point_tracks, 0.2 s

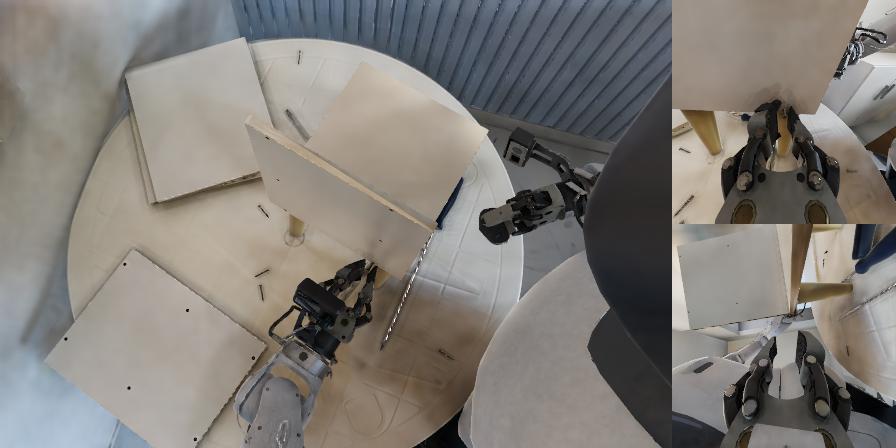R 230 0 927, -96 29 0, 10 35 93, 27. L 49 71 926, 56 -80 21, 82 51 -24, 8. Camera 1075, 0 -25 -97
0: (561.1, 201.3, 0.927)
1: (488.3, 218.5, 0.905)
2: (484.4, 229.3, 0.948)
10: (323.9, 335.9, 0.901)
11: (375.6, 274.8, 0.923)
12: (360.5, 265.3, 0.930)

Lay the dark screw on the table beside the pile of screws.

0: (552.0, 220.3, 0.884)
1: (479.2, 243.3, 0.854)
2: (473.2, 252.0, 0.899)
10: (322.3, 337.2, 0.902)
11: (371.2, 273.8, 0.922)
12: (360.8, 268.2, 0.932)
